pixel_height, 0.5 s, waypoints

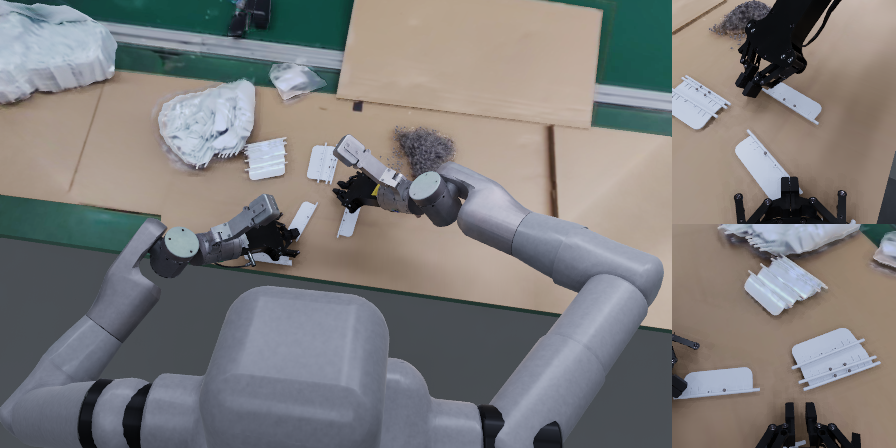R 16 1147 484, -62 69 37, 52 0 86, 11. L -80 1160 393, 76 57 33, 40 -1 -91, 0. Camera 1175, 0 94 34, 100 0 0

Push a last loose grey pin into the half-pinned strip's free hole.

R366160036473524464501 L296218030501535500500
